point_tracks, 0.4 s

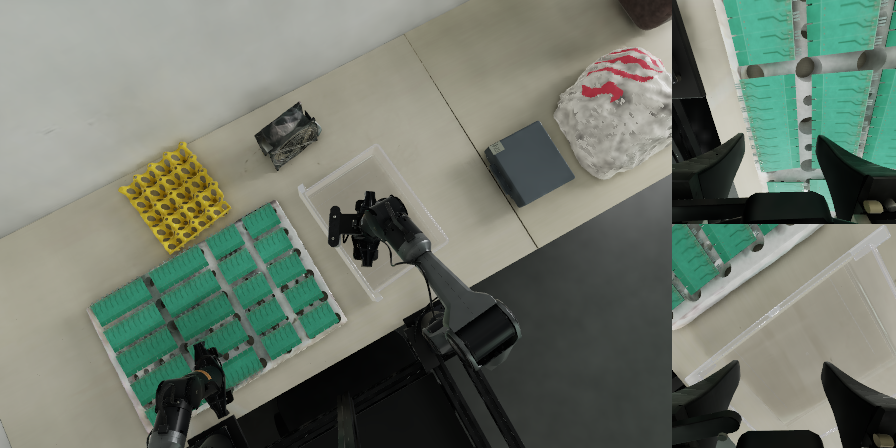R 59 22 979, -14 17 98, 6 -98 18, 82. L -264 348 982, 10 17 98, -39 -90 20, 72. Camera 1111, 0 -15 -99
0: (373.1, 225.2, 0.862)
1: (360.3, 255.6, 0.970)
2: (362.6, 212.2, 0.989)
10: (200.9, 384.2, 0.865)
11: (215.5, 354.9, 0.991)
12: (228.8, 393.1, 0.973)

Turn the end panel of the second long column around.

0: (375.3, 224.5, 0.862)
1: (361.7, 255.1, 0.970)
2: (364.4, 211.4, 0.988)
10: (206.2, 385.7, 0.869)
11: (218.4, 357.5, 0.995)
12: (236.7, 392.5, 0.977)
